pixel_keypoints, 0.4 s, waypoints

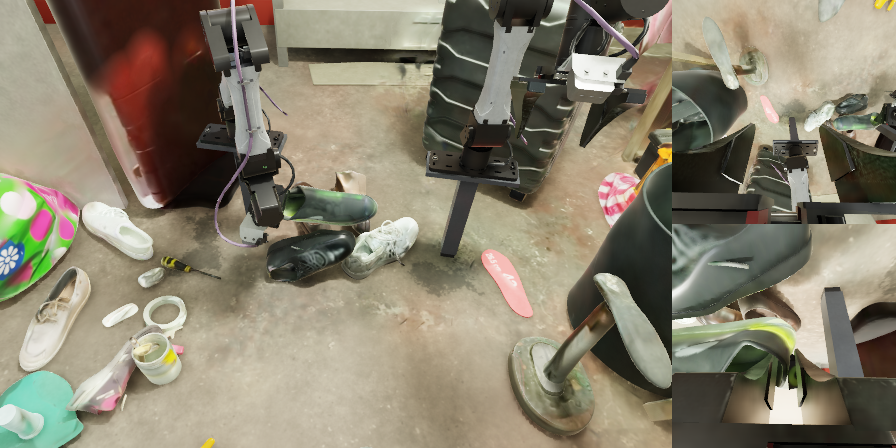R -145 -44 1159, 7 46 89, -97 -17 17, 21. L 312 -129 660, -10 94 33, -98 -15 12, 87. Camera 1019, 0 -67 -74

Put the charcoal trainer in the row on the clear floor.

R432425495446459502438456498
